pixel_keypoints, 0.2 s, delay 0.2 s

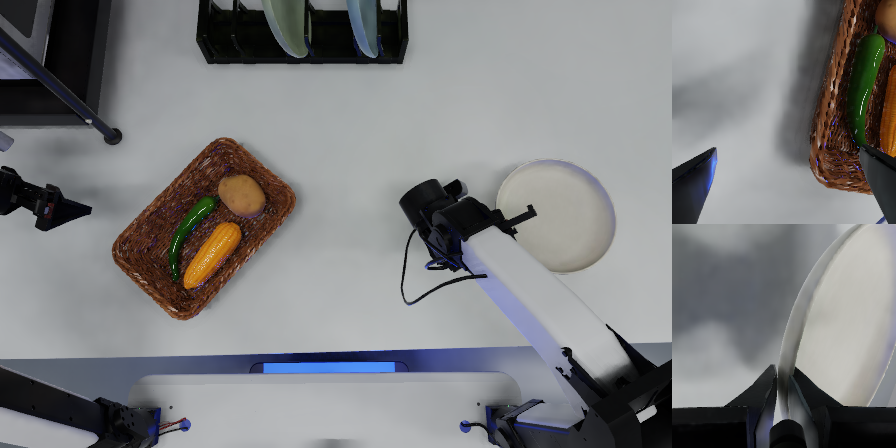R 267 16 694, 66 -6 75, 66 -42 -62, 5. L -412 -30 661, 47 11 88, 84 26 -48, 89. Camera 767, 0 -24 -97

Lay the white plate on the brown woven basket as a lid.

R633525501660519496671511501 L144450500255484498215458502
